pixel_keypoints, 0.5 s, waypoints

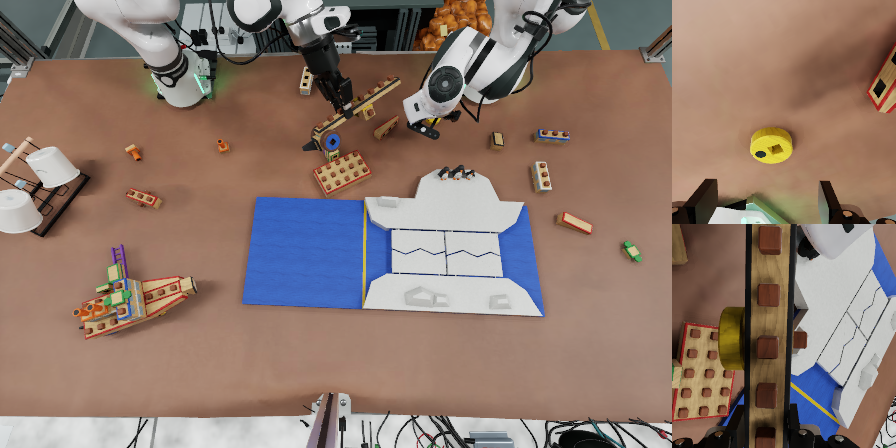R 21 -277 804, 38 68 62, 51 40 -76, 32. L 306 -350 1006, 22 -17 96, -88 -46 12, 74. Camera 936, -2 -33 -94

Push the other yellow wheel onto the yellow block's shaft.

R457252550471329501472330528 L602322513584325514615343509
